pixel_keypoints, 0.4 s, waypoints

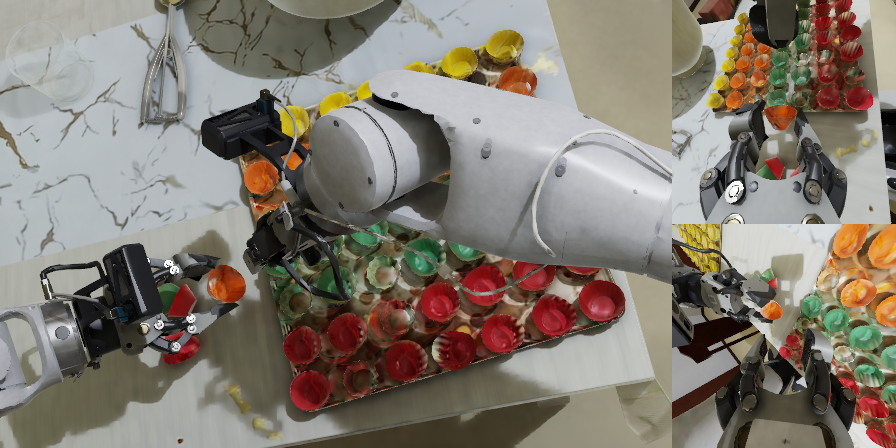R -61 28 819, -42 35 84, 75 -38 54, 51. L -123 67 873, 89 -29 34, 36 92 -16, 36. Camera 874, -27 -30 -92

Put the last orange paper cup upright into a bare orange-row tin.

R490522519399595507459559515 L305673482425631478403564478
